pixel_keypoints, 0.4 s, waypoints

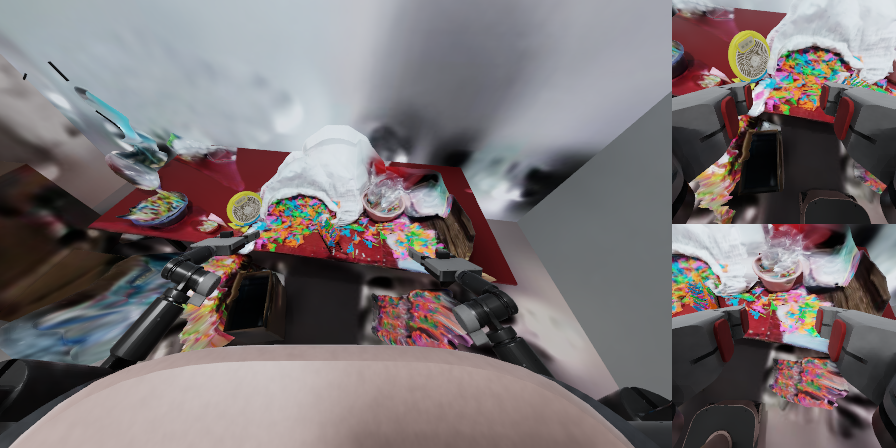R 405 127 866, 0 -15 99, 100 0 0, 106. L -441 49 905, -4 -17 99, 100 0 4, 106. Base. Camera 1125, 2 -63 -77

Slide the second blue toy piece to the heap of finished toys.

R601554500574541500601541500 L397524500422515500396515500 B520501509
